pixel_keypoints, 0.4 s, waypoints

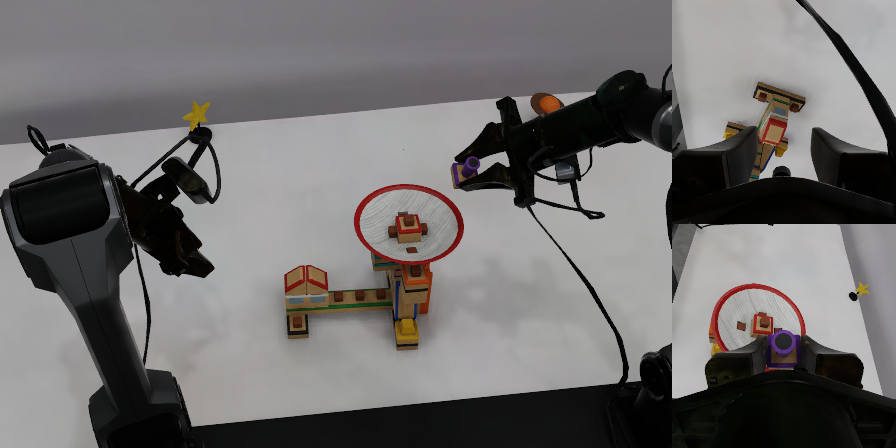R 174 -69 1102, -74 31 59, -10 -93 36, 31. L -188 43 1147, 53 44 73, -43 -59 68, 43. Camera 1047, 0 -68 -73

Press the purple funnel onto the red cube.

R693338459612412462610391454 L301487500355524502371570499
